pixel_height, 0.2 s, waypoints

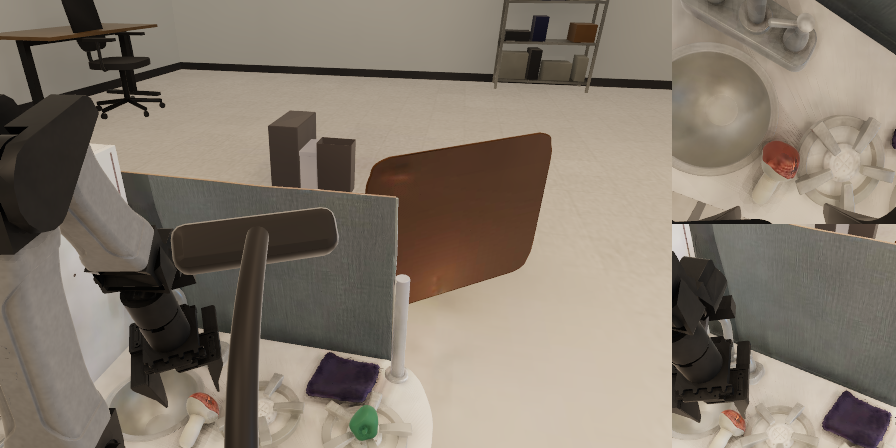R -212 529 507, 7 95 31, 96 -15 25, 72. Camera 616, 0 45 89, 100 0 0

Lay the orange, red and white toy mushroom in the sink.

R193390077500499500494
